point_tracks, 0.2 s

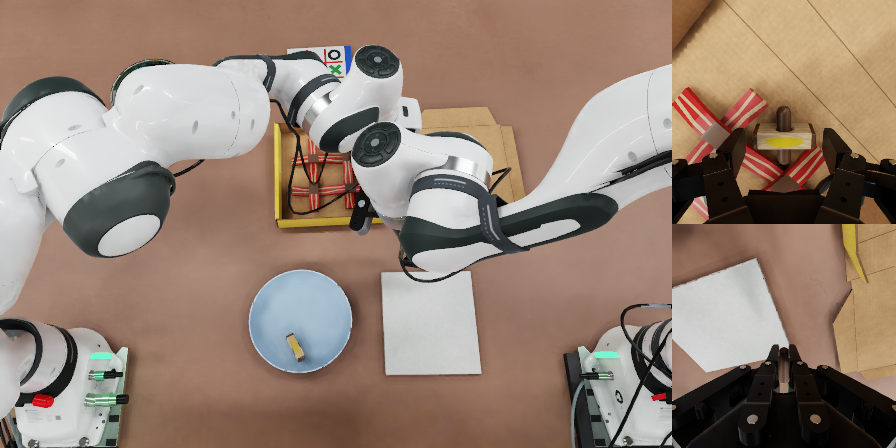R 167 46 960, 33 42 84, 28 -90 34, 12. L 66 -120 1118, 1 37 93, 74 62 -25, 65. Camera 1032, -1 -36 -93
0: (413.4, 221.1, 0.859)
1: (425.1, 256.8, 0.955)
2: (428.9, 241.0, 0.966)
10: (369.5, 138.8, 1.007)
11: (381.9, 179.9, 1.108)
12: (351.7, 156.3, 1.129)

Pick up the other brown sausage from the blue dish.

0: (460.5, 191.3, 0.852)
1: (464.3, 229.9, 0.949)
2: (467.9, 220.6, 0.956)
10: (369.4, 132.3, 0.979)
11: (381.8, 175.0, 1.080)
12: (351.1, 150.9, 1.101)
